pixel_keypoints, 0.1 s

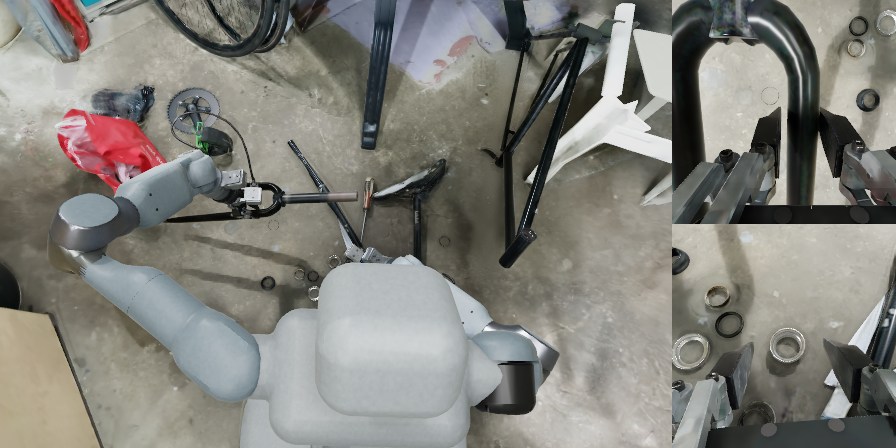R 16 115 1492, -57 -6 82, 50 -81 29, 58. L -230 -31 1382, 34 31 89, 2 94 -34, 26. Camera 1531, 0 -31 -95

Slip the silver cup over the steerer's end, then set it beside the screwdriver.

R528563504498573503511538504 L400462500421489503422479497
